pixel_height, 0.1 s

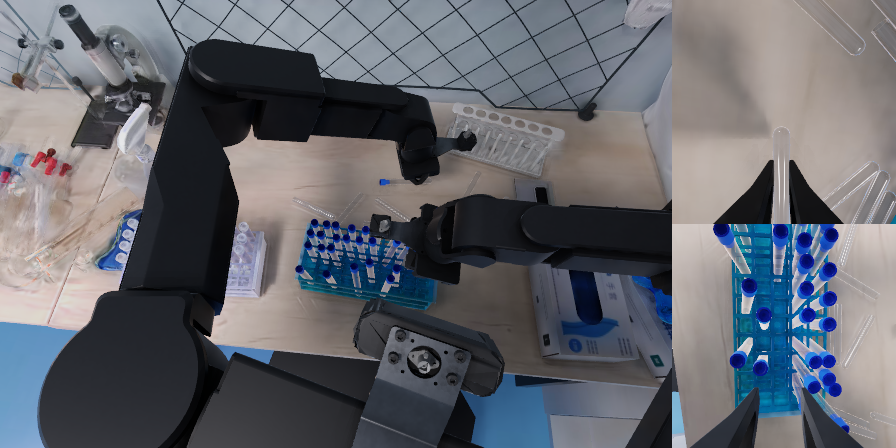R 96 572 211, -33 93 17, 18 -11 98, 29. L 143 681 417, 17 98 -6, 9 -7 -99, 10. Base. Camera 722, -3 91 42, 100 4 0

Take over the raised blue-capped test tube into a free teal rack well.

R407243166511496489501 L420175054496489505490 B500500500
